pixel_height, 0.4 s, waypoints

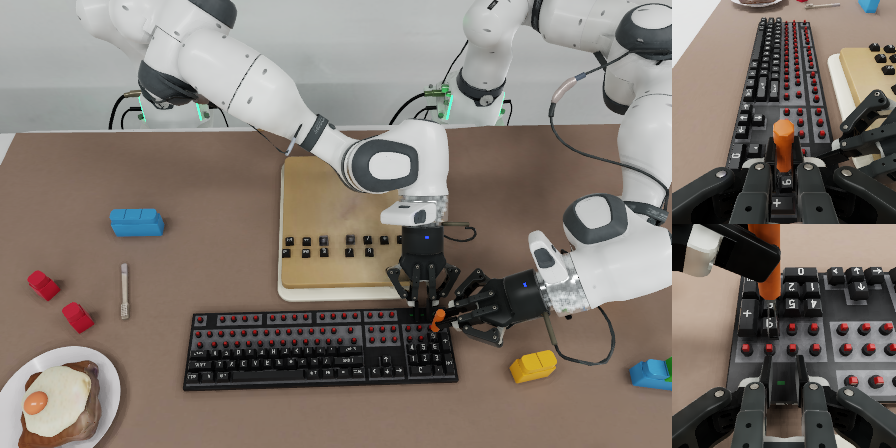R 174 847 413, 3 67 -74, -100 0 -4, 22. L 193 773 366, -84 54 -4, -5 1 100, 14. Camera 876, 2 81 59, 100 -2 0

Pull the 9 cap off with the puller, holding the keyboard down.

R421315020501500500501 L444318102501500499486
